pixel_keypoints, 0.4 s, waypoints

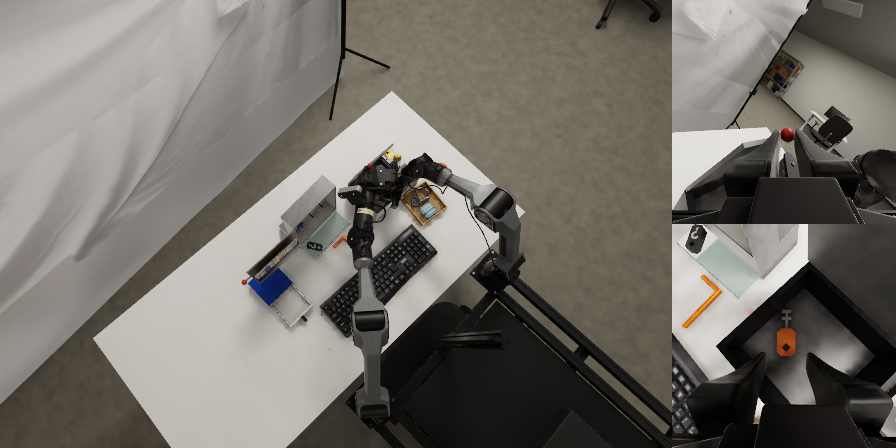R 164 -114 1431, -42 28 86, 3 -95 32, 47. L 105 -168 1271, 15 -95 29, 78 -6 -62, 17. Camera 1434, -1 -28 -96

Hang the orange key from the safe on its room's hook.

R559436512540466512539444509 L530472503539418504531420500
